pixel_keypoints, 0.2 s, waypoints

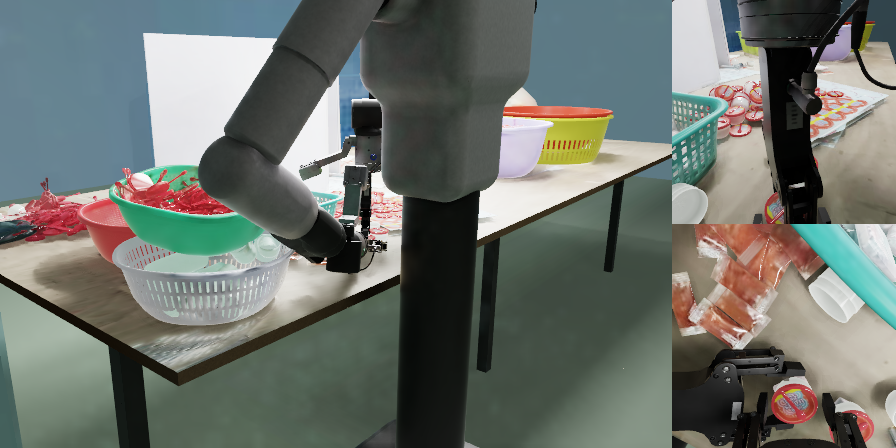R 62 22 1279, 0 97 25, 7 -25 97, 52. L 63 45 1273, 22 3 97, 97 6 -22, 54. Camera 384, 0 -97 -26

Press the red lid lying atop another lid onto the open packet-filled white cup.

R529433500528521503529509498 L519531500547533500510529501
